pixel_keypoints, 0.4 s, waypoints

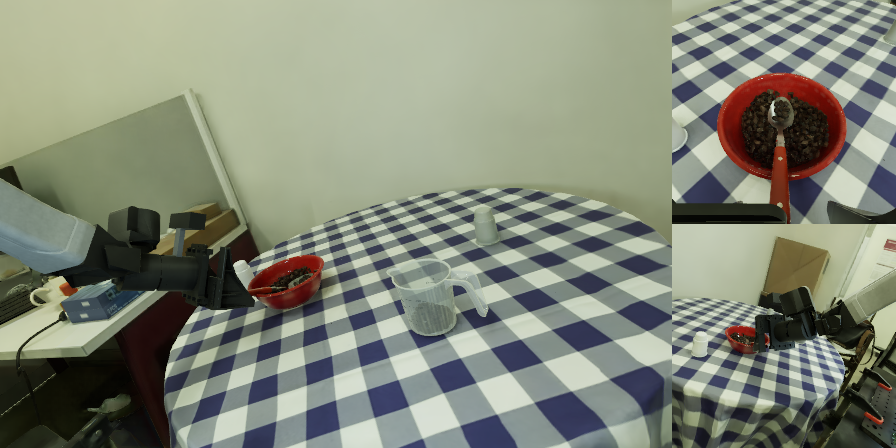R -179 139 638, 72 14 68, 68 -1 -73, 74. Camera 334, -29 -91 -30

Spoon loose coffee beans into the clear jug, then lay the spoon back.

R337610511393601511417613514
